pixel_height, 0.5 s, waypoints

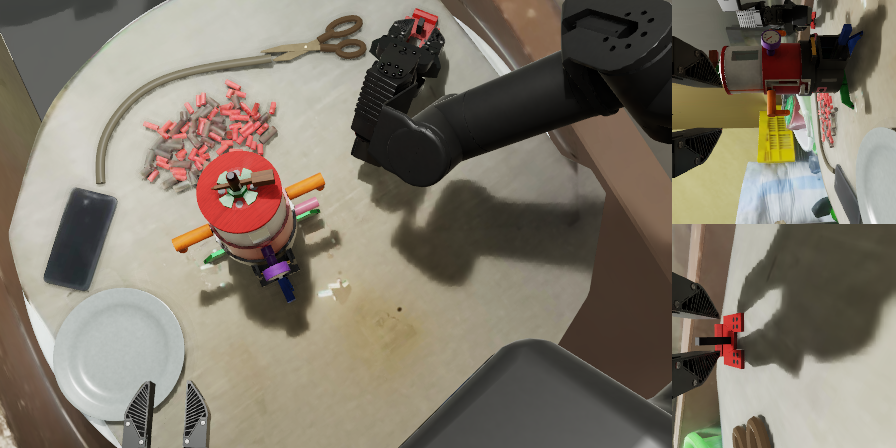R 121 966 508, 30 64 71, -92 0 39, 31. L -181 792 -12, -1 15 99, -100 -3 -1, 40. Camera 1005, 0 98 22, 100 0 0

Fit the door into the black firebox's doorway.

R419029032500500500497 L170392212500500500501
